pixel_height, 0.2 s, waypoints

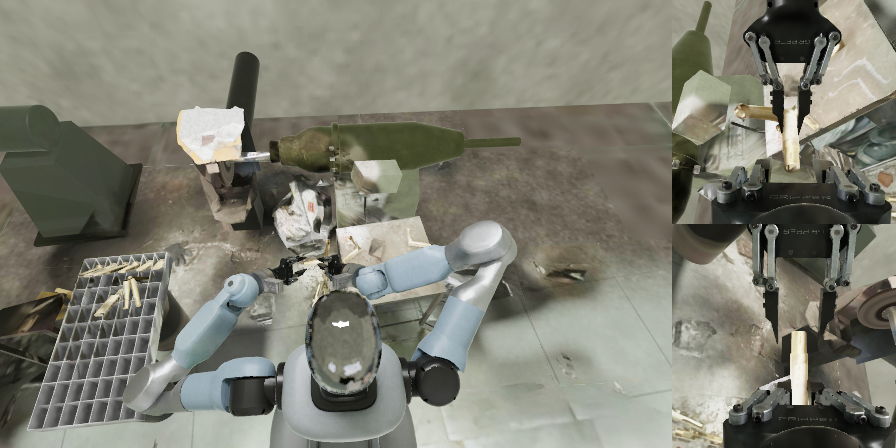R -78 1161 605, -59 59 55, -3 -70 71, 17. L -126 1149 590, 55 59 59, 1 70 -71, 43. Camera 1352, -1 83 55, 100 1 0

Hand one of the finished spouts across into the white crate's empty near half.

R318261191500500500483 L306263198501500500457
